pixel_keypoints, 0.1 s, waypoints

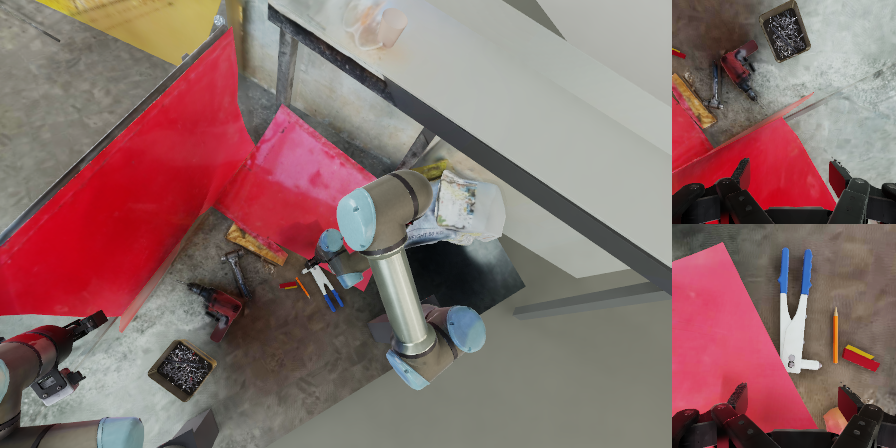R -65 149 1275, -17 32 93, -80 50 -32, 88. L -544 220 649, -33 5 94, -83 46 -32, 77. Camera 1422, 21 -31 -93

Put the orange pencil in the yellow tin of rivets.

R474575549482571544462592545 L212682501217676499270634502
